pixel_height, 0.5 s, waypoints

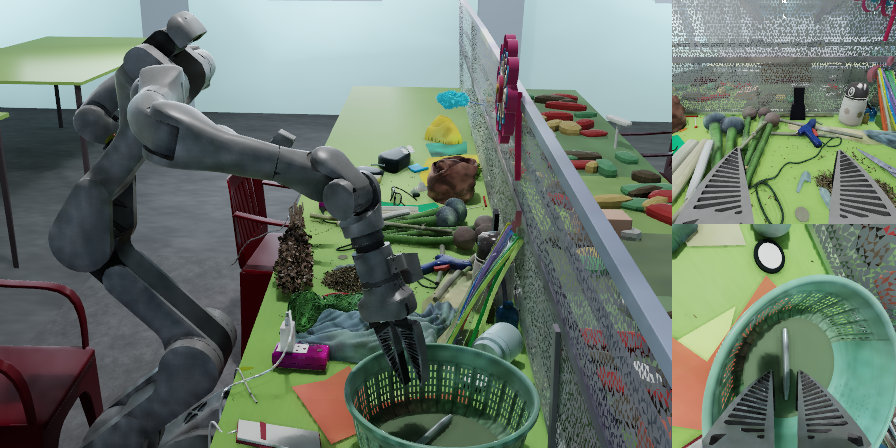R 135 716 1187, 31 92 -22, 71 -38 -60, 30. L -4 637 2026, 93 36 -12, -13 1 -99, 119. Camera 827, 0 34 94, 100 0 0

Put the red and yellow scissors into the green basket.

R397311175517512494516 L335188190500500500499
